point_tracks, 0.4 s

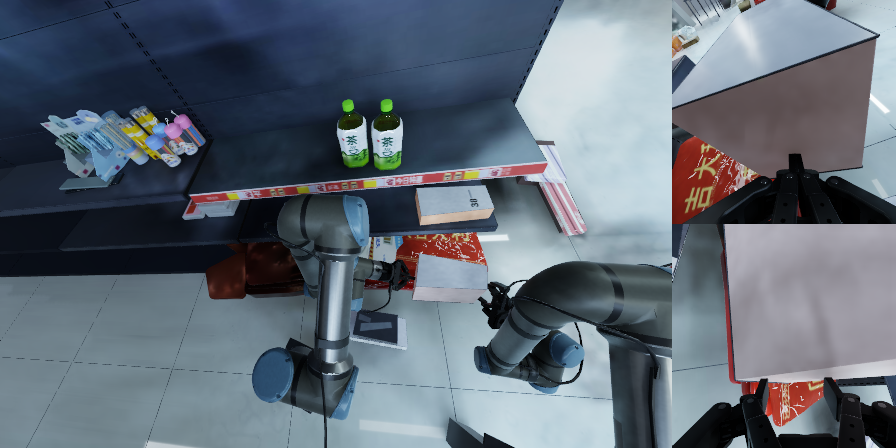R 562 258 923, -20 -29 94, 8 -96 -28, 61. L 314 224 987, 89 26 36, -20 96 -19, 0. Camera 1493, -19 -51 -84
0: (508.2, 309.9, 0.810)
1: (478.6, 299.6, 0.934)
2: (483.8, 281.2, 0.911)
10: (388.2, 272.8, 0.944)
11: (411.5, 280.6, 0.985)
12: (412.2, 275.7, 0.989)

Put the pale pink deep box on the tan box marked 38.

0: (512.5, 293.7, 0.782)
1: (480.0, 285.9, 0.904)
2: (484.6, 266.6, 0.883)
10: (385.8, 263.7, 0.916)
11: (411.7, 270.5, 0.951)
12: (412.2, 265.5, 0.954)
